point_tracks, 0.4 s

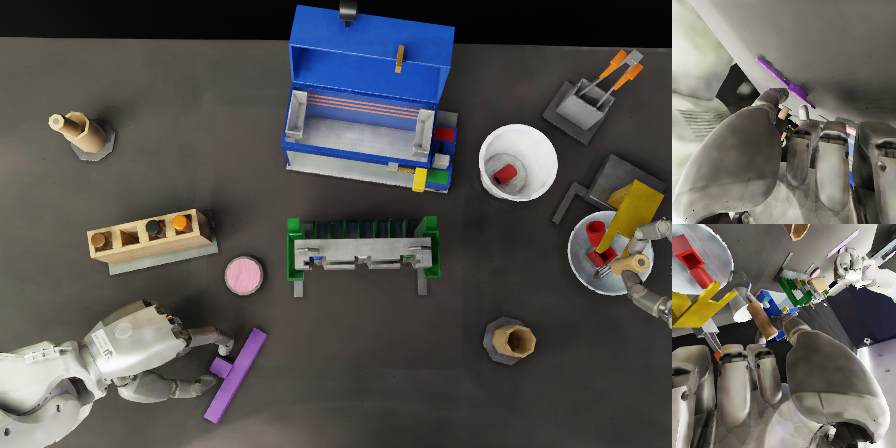R 321 42 689, -60 -12 79, -35 93 -12, 17, tips -50 -75 197, -47 -98 196, -29 -70 100, -9 -76 95, 9 -85 85. L -156 182 822, 61 35 71, 41 -91 10, 28, tips -46 78 194, -44 113 194, -23 78 97, -4 79 90, 17 85 83. Camera 866, -1 -16 -99
0: (756.9, 285.0, 0.594)
1: (637.2, 247.3, 0.691)
2: (627.4, 279.0, 0.687)
3: (-0.050, -0.075, 0.197)
4: (-0.047, -0.098, 0.196)
5: (-0.029, -0.070, 0.100)
6: (-0.009, -0.076, 0.095)
7: (0.009, -0.085, 0.085)
10: (138.1, 344.1, 0.738)
11: (223.5, 347.2, 0.825)
12: (207.6, 381.7, 0.820)
13: (-0.046, 0.078, 0.194)
14: (-0.044, 0.113, 0.194)
15: (-0.023, 0.078, 0.097)
16: (-0.004, 0.079, 0.090)
17: (0.017, 0.085, 0.083)

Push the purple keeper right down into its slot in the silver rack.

0: (756.8, 284.9, 0.594)
1: (635.0, 254.3, 0.690)
2: (629.7, 271.6, 0.688)
3: (-0.050, -0.074, 0.197)
7: (0.008, -0.085, 0.085)
10: (141.7, 346.3, 0.750)
11: (226.3, 347.8, 0.837)
12: (210.3, 383.6, 0.832)
13: (-0.046, 0.079, 0.194)
14: (-0.044, 0.113, 0.193)
16: (-0.004, 0.079, 0.091)
